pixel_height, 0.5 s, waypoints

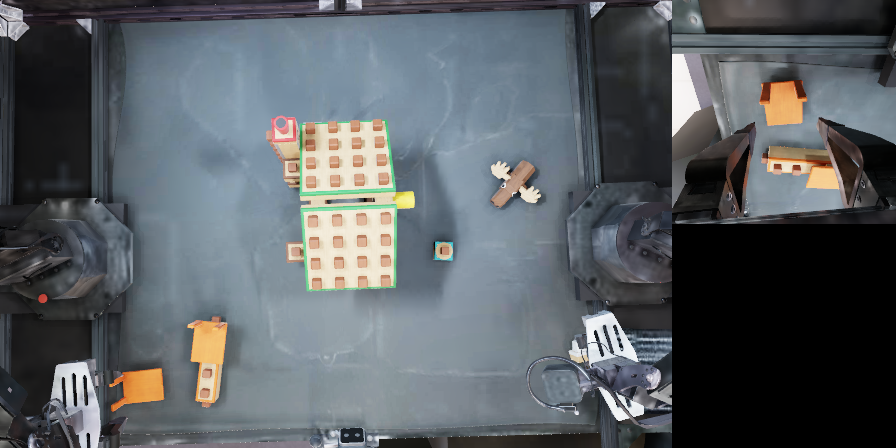R 406 827 -155, 0 100 1, 26 1 -97, 31. L -341 768 -218, 0 100 0, -10 0 100, 61. Camera 856, -1 100 7, 100 1 0

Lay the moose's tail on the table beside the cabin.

R544389079499450500469 L118398087500500500501
